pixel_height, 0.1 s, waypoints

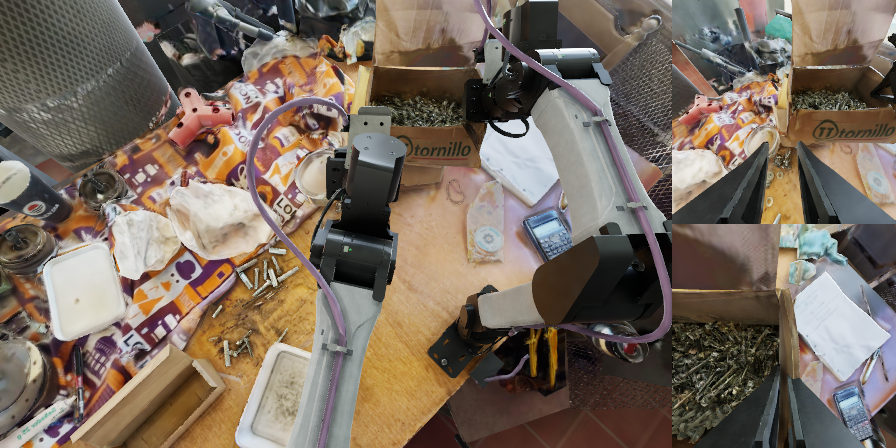R 259 554 434, 2 87 49, 100 -3 2, 6. L 38 493 304, 3 50 86, 100 0 -4, 29. Camera 794, 0 94 35, 100 0 0

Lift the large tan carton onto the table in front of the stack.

R476108239500500502494 L361152301500500500499
